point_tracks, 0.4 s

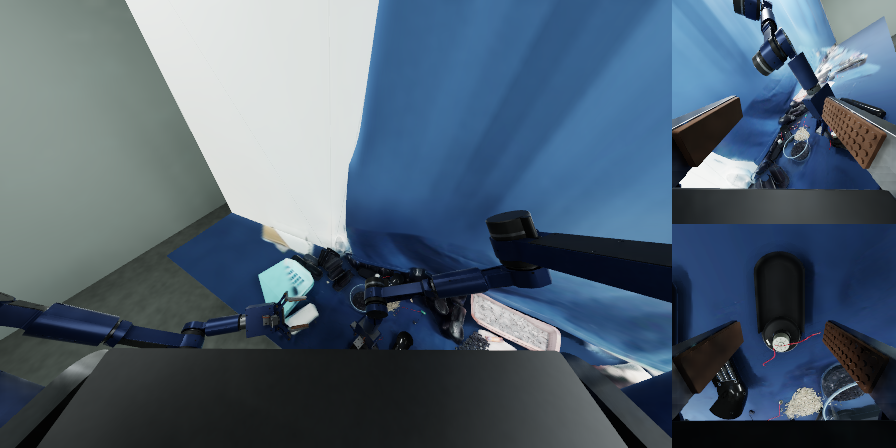R 110 483 765, -2 72 70, -64 -55 54, 75. L -91 279 600, 98 -9 15, 12 98 -15, 75. Base. Camera 958, 1 -71 -70
0: (366.9, 333.7, 0.681)
1: (371.6, 353.5, 0.739)
2: (354.9, 332.6, 0.791)
10: (268.4, 317.8, 0.581)
11: (308.9, 327.4, 0.592)
12: (306.1, 295.9, 0.607)
base: (0.000, 0.000, 0.000)

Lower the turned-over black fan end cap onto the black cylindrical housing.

0: (366.8, 334.5, 0.682)
1: (371.7, 354.2, 0.740)
2: (355.0, 333.2, 0.792)
10: (268.4, 317.7, 0.582)
11: (308.8, 327.3, 0.593)
12: (306.1, 295.9, 0.608)
